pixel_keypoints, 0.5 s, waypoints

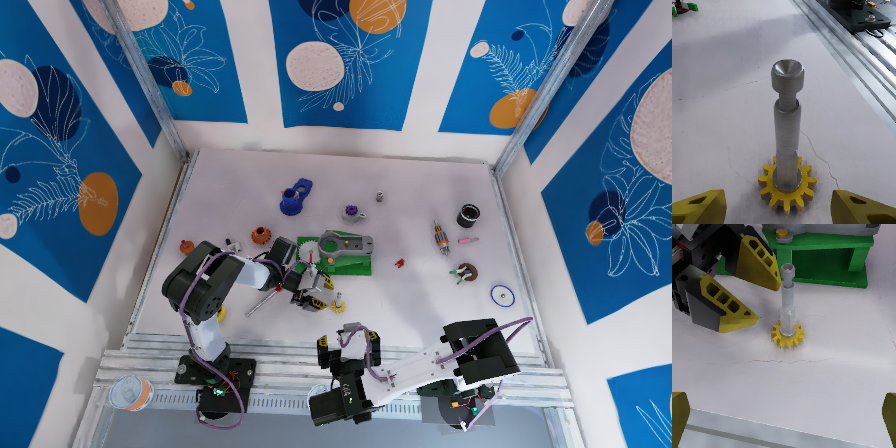R 24 282 866, -15 -46 87, 99 -10 12, 93. L -26 204 990, 88 42 20, -27 81 -52, 49. Camera 991, 3 -55 -84

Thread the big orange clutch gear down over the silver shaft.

R519731500487674500532665500 L415566451455596488452562502
